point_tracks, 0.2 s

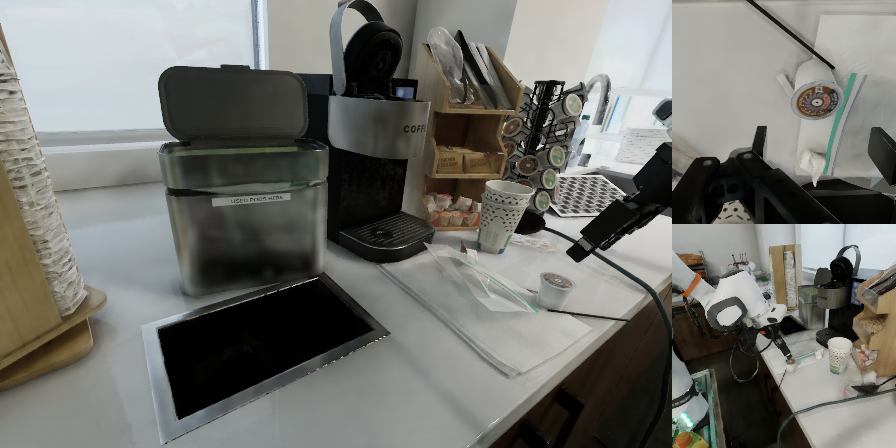R 366 38 475, -25 68 68, -86 17 -49, 76. Camera 319, 5 -91 -41
0: (664.8, 187.4, 0.393)
1: (602.3, 243.7, 0.498)
2: (570.5, 257.3, 0.452)

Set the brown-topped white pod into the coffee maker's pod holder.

0: (670.4, 192.6, 0.389)
1: (605.4, 246.8, 0.496)
2: (572.8, 260.9, 0.450)
